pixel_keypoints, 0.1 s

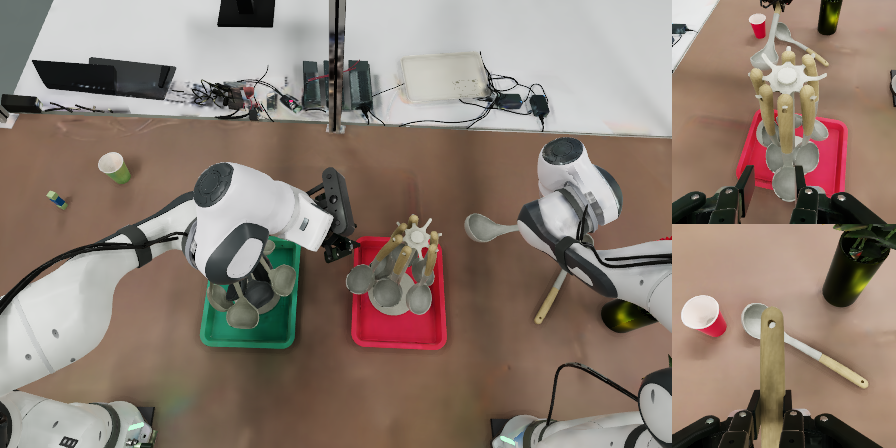R 566 5 1112, 41 41 82, -5 90 -43, 21. L 31 24 888, 58 23 78, 16 91 -38, 37. Camera 1267, 2 -42 -91

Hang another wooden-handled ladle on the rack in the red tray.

R703515436705524441710535449 L474502502513546499508503503
